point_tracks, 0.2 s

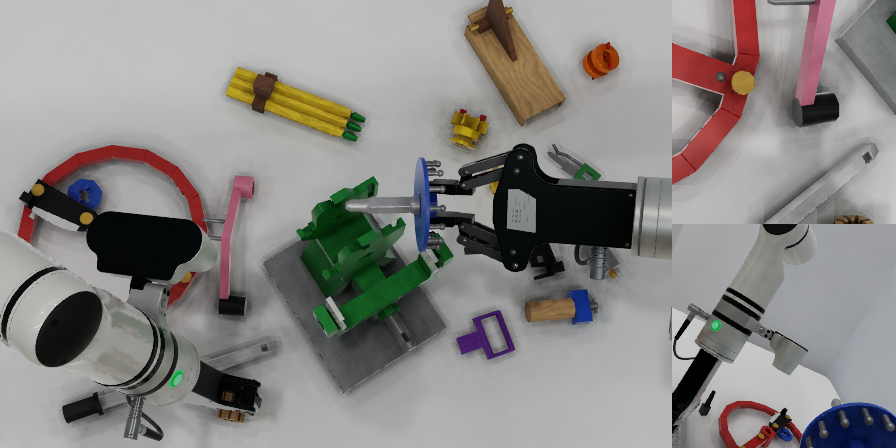R 83 -16 755, -95 -7 29, 0 -97 -26, 17. L -93 157 903, 28 34 90, 94 9 -32, 23. Camera 935, 0 -27 -96
0: (614.4, 214.4, 0.720)
1: (447.1, 227.0, 0.760)
2: (448.3, 178.4, 0.750)
10: (174.7, 372.9, 0.795)
11: (253.3, 404.4, 0.896)
12: (209.3, 397.2, 0.910)

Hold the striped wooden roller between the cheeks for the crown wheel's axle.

0: (627.5, 261.4, 0.723)
1: (459.4, 248.4, 0.754)
2: (463.4, 221.8, 0.753)
10: (177.5, 354.3, 0.761)
11: (248.1, 382.7, 0.867)
12: (226.6, 380.8, 0.873)
